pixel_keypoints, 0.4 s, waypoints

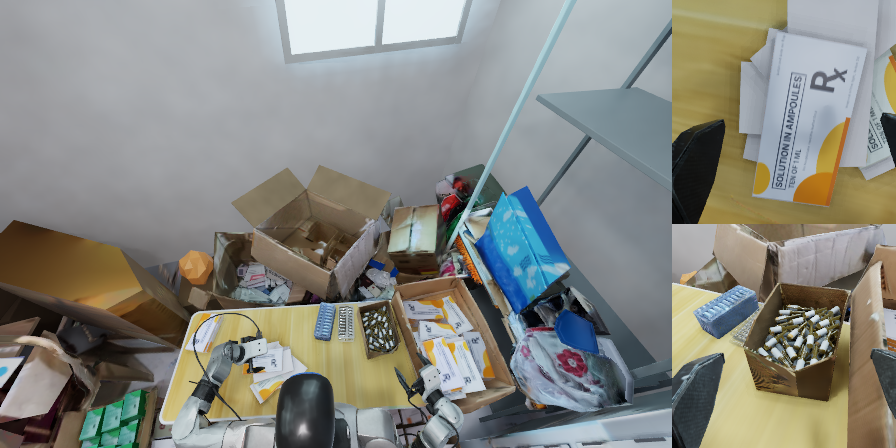R 227 438 822, -44 -44 78, 89 -33 32, 82. L -272 472 940, 43 43 80, 25 79 -56, 82. Camera 1125, -3 -67 -74

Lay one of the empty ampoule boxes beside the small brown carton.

L421693499429724504429677503
